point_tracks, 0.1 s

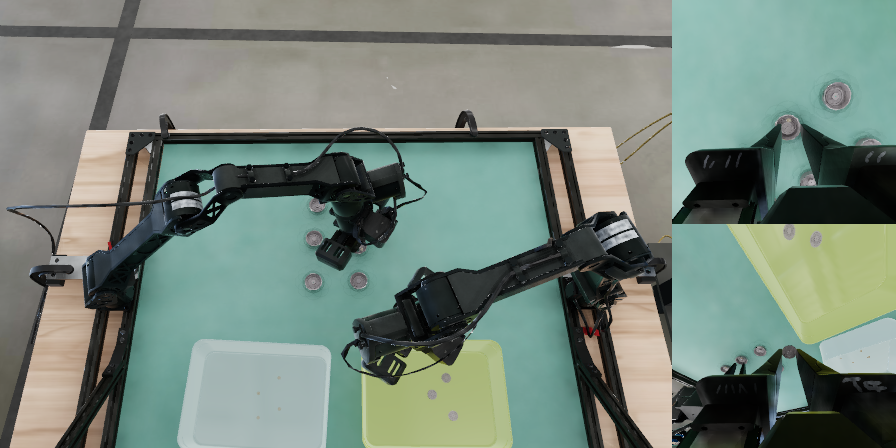R 98 176 888, -18 26 95, -54 78 -31, 16. L 45 38 1060, 17 52 84, -53 77 -36, 22. Camera 1017, -1 -41 -91
0: (415.9, 321.3, 0.774)
1: (398.6, 318.1, 0.894)
2: (387.8, 336.1, 0.883)
10: (348.9, 210.9, 0.960)
11: (352.7, 250.7, 1.053)
12: (363.2, 234.6, 1.068)

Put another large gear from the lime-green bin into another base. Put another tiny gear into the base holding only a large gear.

0: (416.0, 321.3, 0.774)
1: (398.0, 319.2, 0.893)
2: (388.7, 334.8, 0.883)
10: (338.2, 211.7, 0.955)
11: (346.8, 261.7, 1.033)
12: (365.7, 233.0, 1.060)
